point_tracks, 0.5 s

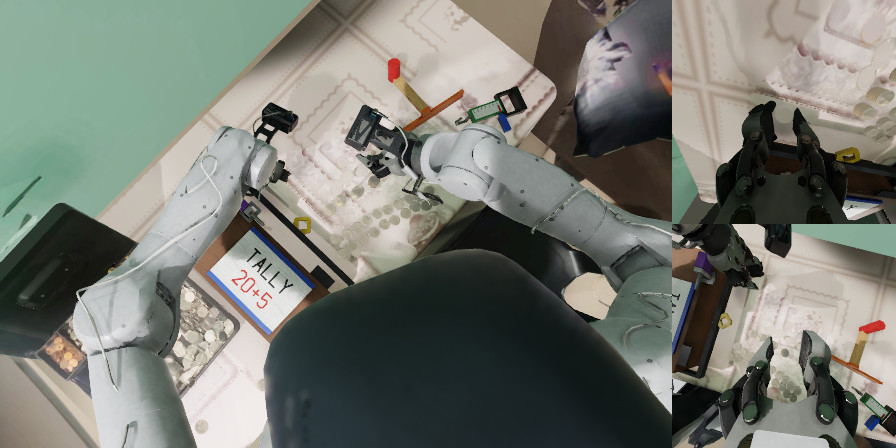R 56 -144 897, -63 -20 75, 45 -88 14, 36. L -133 -119 1028, 9 -3 99, 89 44 -7, 22. Camera 1054, 0 -16 -99
0: (412.6, 154.7, 0.807)
1: (359.0, 161.7, 0.893)
2: (371.8, 136.6, 0.901)
10: (261.6, 164.7, 0.909)
11: (283.8, 173.9, 1.026)
12: (267.0, 165.7, 1.029)

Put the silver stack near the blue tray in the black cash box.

0: (412.6, 154.6, 0.807)
1: (359.0, 161.7, 0.893)
2: (371.8, 136.5, 0.901)
10: (256.5, 163.9, 0.890)
11: (275.3, 171.3, 1.009)
12: (267.0, 167.4, 1.010)
